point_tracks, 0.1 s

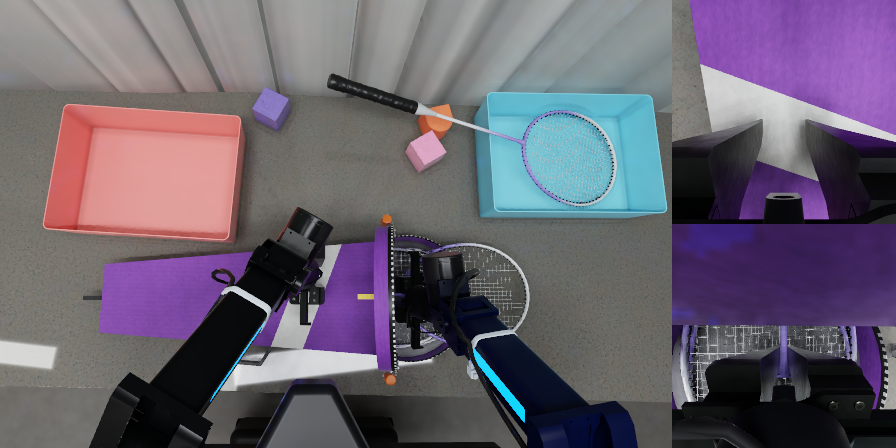R 111 136 839, -36 2 93, 0 -100 2, 8. L -35 95 802, 21 17 96, -1 98 -18, 31. Camera 897, 3 -17 -98
0: (428.1, 303.9, 0.727)
1: (393.5, 301.6, 0.838)
2: (393.4, 287.2, 0.839)
10: (298.2, 270.7, 0.686)
11: (317.1, 289.3, 0.797)
12: (317.5, 261.4, 0.806)

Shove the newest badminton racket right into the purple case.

0: (427.8, 303.9, 0.726)
1: (393.6, 307.0, 0.838)
2: (393.4, 281.9, 0.839)
10: (299.6, 270.7, 0.697)
11: (317.7, 289.1, 0.808)
12: (318.2, 261.2, 0.817)
